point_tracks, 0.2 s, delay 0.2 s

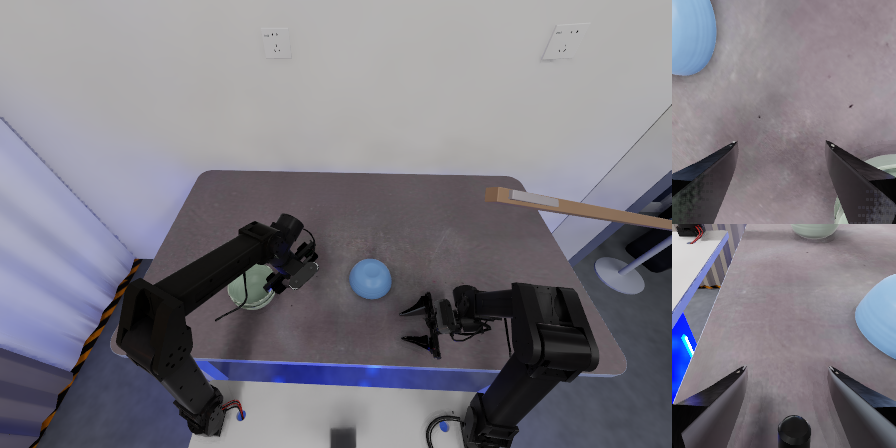R 188 282 774, -90 22 37, 8 -75 65, 62. L -102 144 793, 24 48 84, -72 67 -18, 68. Camera 800, 0 -65 -76
0: (450.0, 322.0, 0.730)
1: (405.5, 341.5, 0.747)
2: (403.1, 312.0, 0.801)
10: (282.9, 259.1, 0.692)
11: (288.2, 286.2, 0.785)
12: (311.2, 264.2, 0.801)

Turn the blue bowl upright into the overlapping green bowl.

0: (450.0, 322.0, 0.730)
1: (405.4, 341.2, 0.748)
2: (403.1, 312.1, 0.800)
10: (290.8, 264.9, 0.723)
11: (310.6, 295.2, 0.798)
12: (323.2, 261.9, 0.826)
